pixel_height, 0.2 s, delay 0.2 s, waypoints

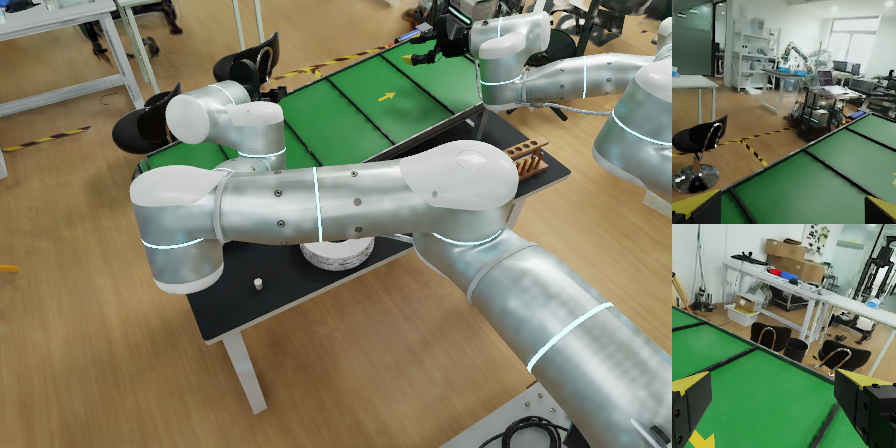R 217 692 1293, -86 34 37, 33 -17 93, 85. L -185 674 1055, 30 36 88, 95 -15 -26, 85. Camera 958, -1 76 65, 100 1 0

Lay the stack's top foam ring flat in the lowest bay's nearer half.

L274072333481520512500
